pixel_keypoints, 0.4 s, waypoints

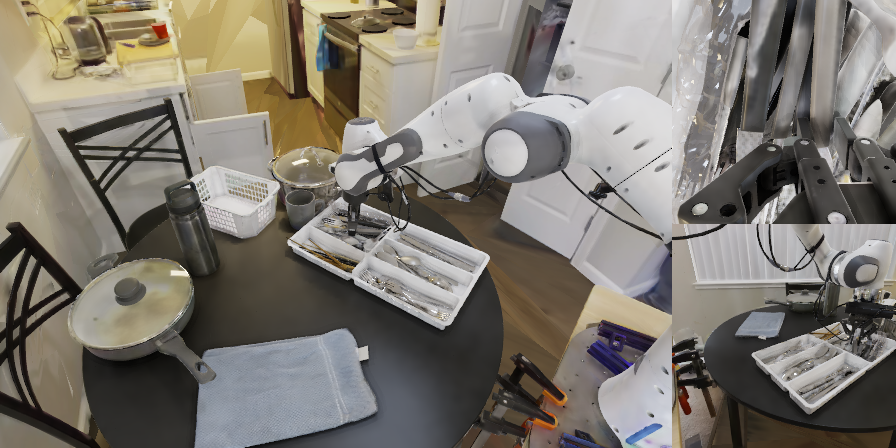R 49 15 1155, -4 78 62, -8 62 -78, 22. Camera 785, -1 -77 -63

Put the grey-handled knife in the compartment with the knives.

R518460500516505494515511509
